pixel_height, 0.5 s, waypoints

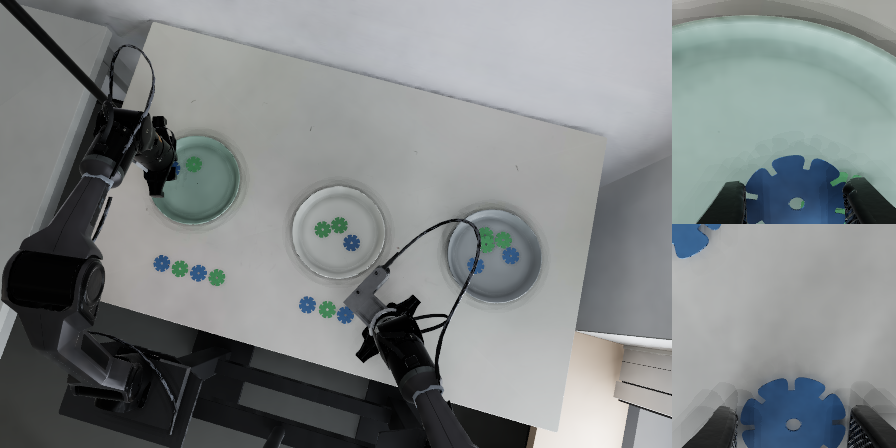R 82 970 -39, 0 100 -1, 70 1 71, 36. L -325 929 262, -2 100 0, -2 0 100, 32. Camera 986, -1 99 16, 100 1 0

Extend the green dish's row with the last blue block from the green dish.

R387328034500501500507 L190203052499514499494
